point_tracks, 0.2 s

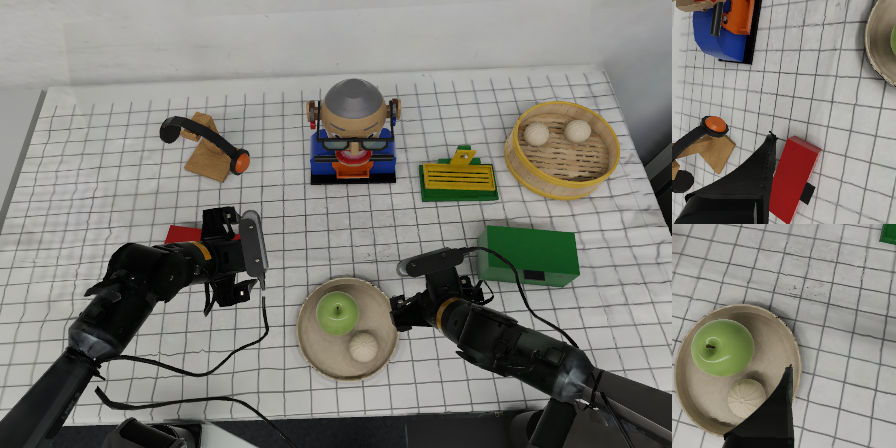R 140 117 737, -16 -6 99, 96 -26 14, 79. L -148 45 721, 29 -5 96, 17 99 0, 93. Camera 857, -3 -44 -90
0: (451.0, 313.5, 0.618)
1: (392.8, 303.5, 0.730)
2: (448.5, 286.6, 0.744)
10: (201.4, 261.5, 0.606)
11: (250.1, 286.0, 0.721)
12: (238.5, 217.4, 0.720)

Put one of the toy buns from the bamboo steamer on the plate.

0: (460.9, 303.4, 0.611)
1: (399.7, 291.7, 0.722)
2: (456.6, 276.9, 0.736)
10: (201.4, 261.5, 0.606)
11: (250.2, 286.2, 0.721)
12: (238.5, 217.2, 0.720)
